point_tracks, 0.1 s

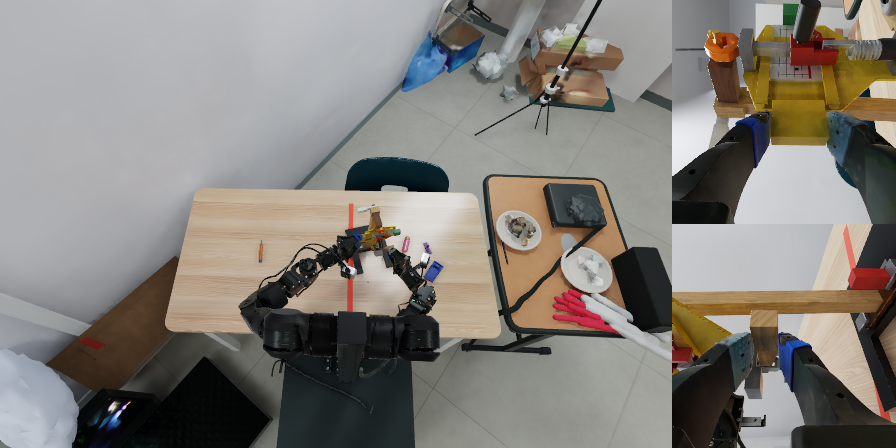R 189 91 1286, -52 -73 44, 4 49 87, 15. L 81 51 1207, 85 -47 24, 2 49 87, 34. Camera 1328, 0 -46 -89
0: (410.8, 277.3, 1.233)
1: (390.5, 247.9, 1.271)
2: (389.6, 252.1, 1.301)
10: (329.4, 257.5, 1.177)
11: (360.2, 243.3, 1.230)
12: (360.9, 235.8, 1.183)

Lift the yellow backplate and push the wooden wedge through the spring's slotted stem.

0: (410.5, 277.6, 1.237)
1: (389.8, 249.3, 1.281)
2: (389.3, 251.7, 1.299)
10: (329.5, 258.2, 1.181)
11: (360.3, 241.6, 1.219)
12: (360.6, 238.8, 1.202)
